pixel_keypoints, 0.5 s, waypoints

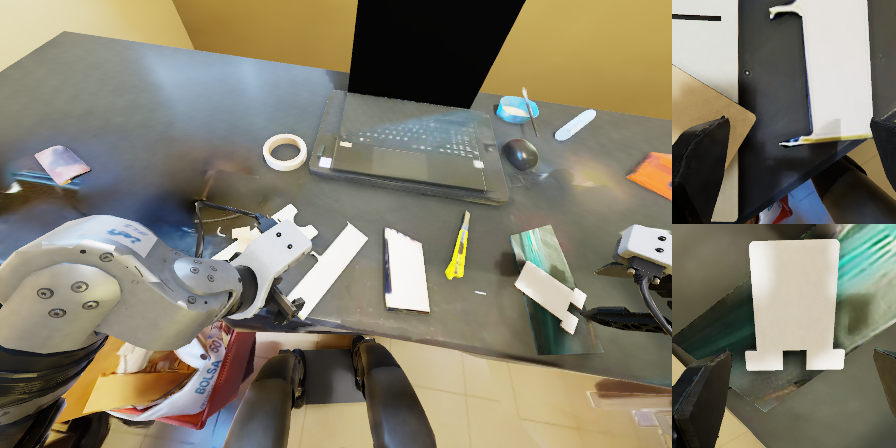R 396 104 320, -19 32 93, 69 -63 36, 79. L -83 91 329, 23 19 95, 71 64 -30, 78. Camera 381, 5 -45 -89

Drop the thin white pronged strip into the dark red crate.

R894604489755647489772571495 L427595526497608522450543516
